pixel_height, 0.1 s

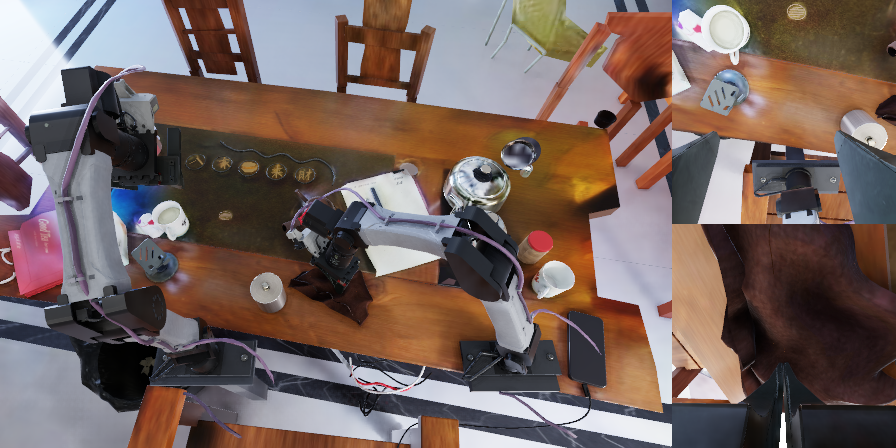R -5 879 312, -31 93 -20, 48 34 81, 0. L -347 595 424, -1 88 48, 100 0 1, 87. Camera 915, -1 87 49, 100 1 0

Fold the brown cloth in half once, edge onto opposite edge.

R336289031500499503500 L157182321500500500500
